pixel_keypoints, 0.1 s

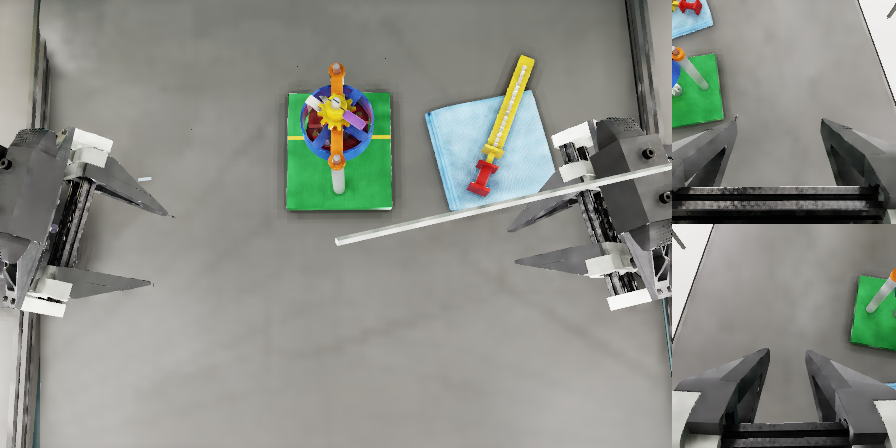R 173 17 536, -70 32 64, -23 -95 23, 23. L -172 20 536, 75 28 60, -19 96 -20, 60. Camera 805, -3 -20 -98

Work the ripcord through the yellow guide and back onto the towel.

R830461484699569488682494488 L171475500301601499325467501
